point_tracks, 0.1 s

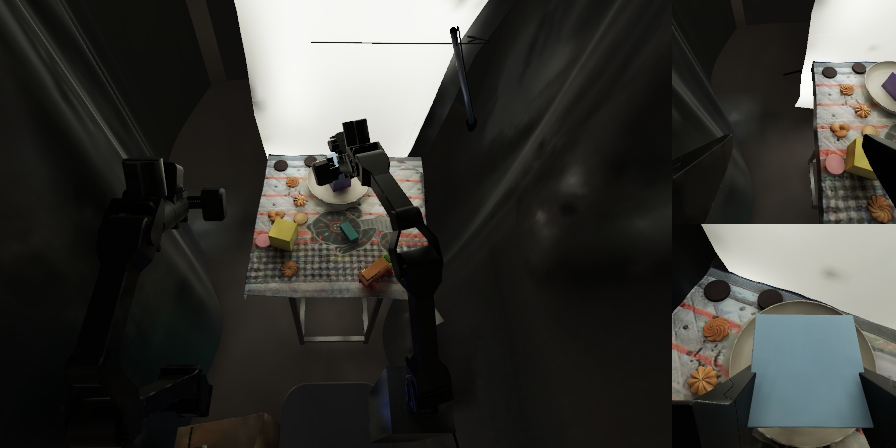R 12 -164 1029, -28 -15 95, 92 -32 22, 46. L -307 -58 777, -2 -31 95, 100 0 2, 86. Camera 922, 2 -54 -84
0: (354.6, 165.2, 0.915)
1: (329.2, 168.4, 1.021)
2: (351.1, 161.6, 1.036)
10: (165.3, 212.4, 0.663)
11: (214.8, 196.4, 0.778)
12: (164.1, 196.5, 0.776)

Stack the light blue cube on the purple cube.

0: (355.1, 155.5, 0.938)
1: (337.2, 157.1, 1.049)
2: (344.3, 154.8, 1.053)
10: (165.3, 212.4, 0.663)
11: (214.9, 196.3, 0.778)
12: (164.0, 196.5, 0.776)
